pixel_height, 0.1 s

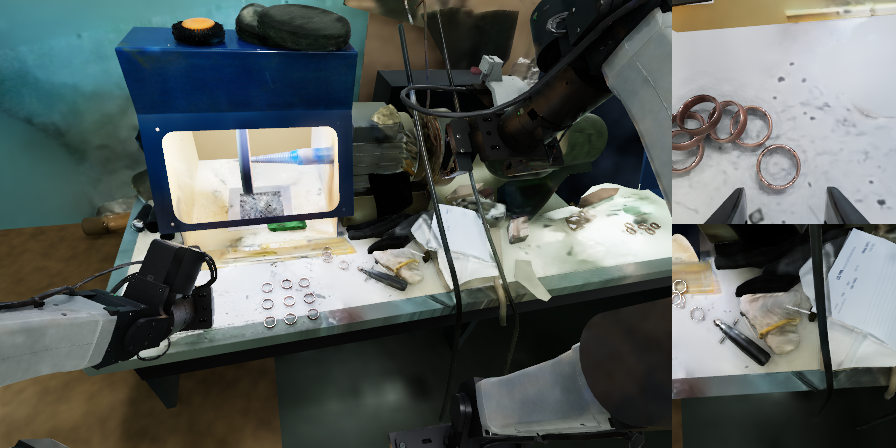R 225 246 402, -9 88 47, 99 1 17, 98. L -218 522 333, -10 76 64, 99 0 15, 32. Camera 569, 5 68 73, 100 -8 0

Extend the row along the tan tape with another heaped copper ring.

R478168323500500500500 L192304046500499500499
